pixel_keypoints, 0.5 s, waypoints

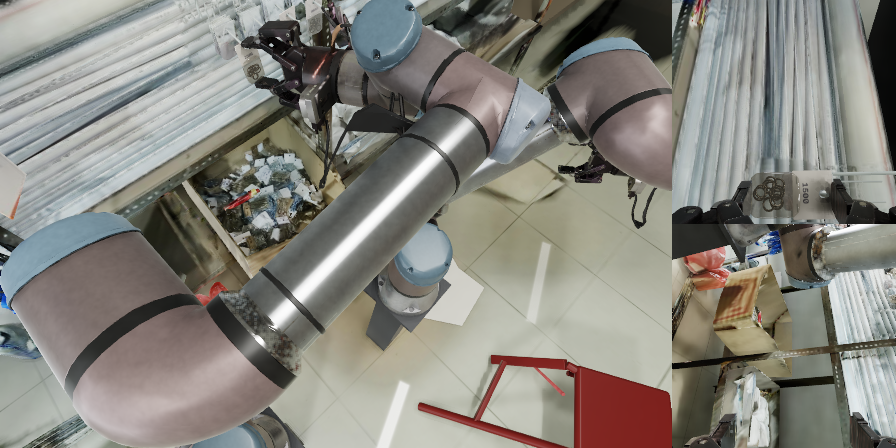R 573 -174 960, -93 -16 33, -16 -63 -76, 87. L -135 -268 629, -88 -29 37, -14 -60 -79, 66. Camera 1160, 0 -47 -88

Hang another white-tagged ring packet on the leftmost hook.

R781405500719423503733370497 L472265512407229537416269487
